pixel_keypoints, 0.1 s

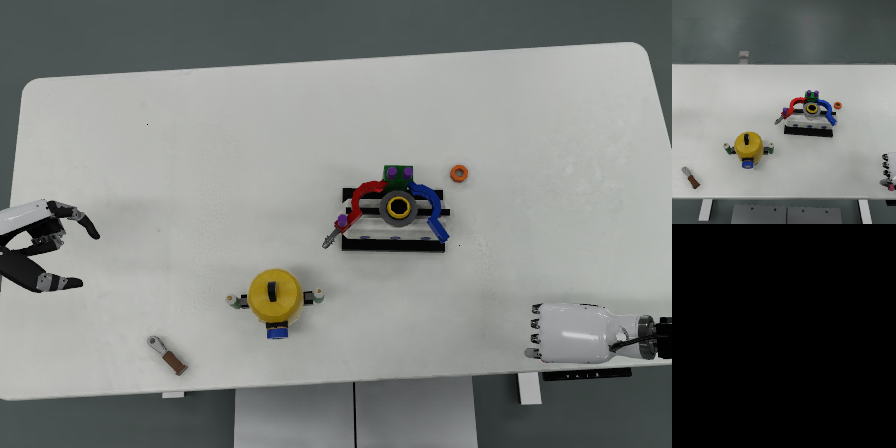R 316 197 897, -6 60 80, -98 -18 6, 14, tips -41 130 186, -46 167 205, -49 122 152, -69 128 142, -89 134 133. L -321 42 762, 83 36 42, 14 -87 48, 59, tips 37 84 198, 40 174 210, 44 111 155, 65 115 148, 87 119 142. Camera 959, 0 -30 -95

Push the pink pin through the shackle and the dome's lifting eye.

R728639499707697500693694498m500500500r500500500l500500500 L151498500260507501238593498t500501500i500499500
